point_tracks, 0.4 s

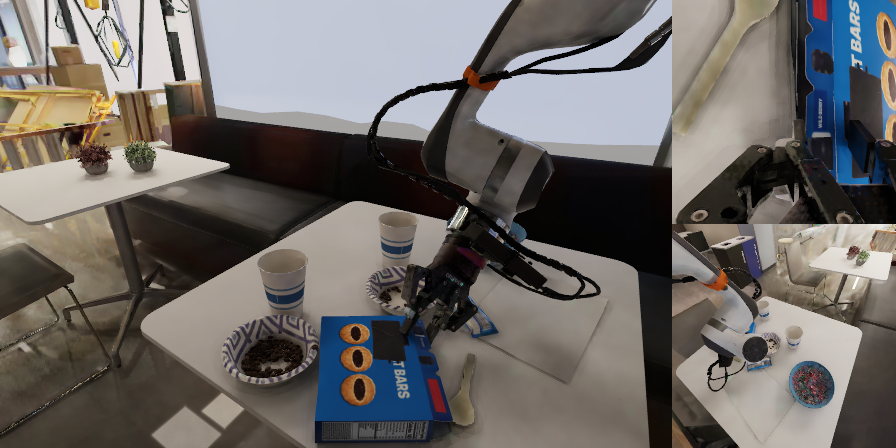R 128 173 586, -54 83 -13, -80 -55 -24, 37. Camera 444, -1 -91 -42
0: (454.6, 269.0, 0.601)
1: (430.3, 341.9, 0.592)
2: (403.5, 324.6, 0.579)

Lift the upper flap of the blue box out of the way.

0: (441.9, 259.2, 0.592)
1: (432.1, 336.3, 0.585)
2: (402.9, 326.0, 0.578)
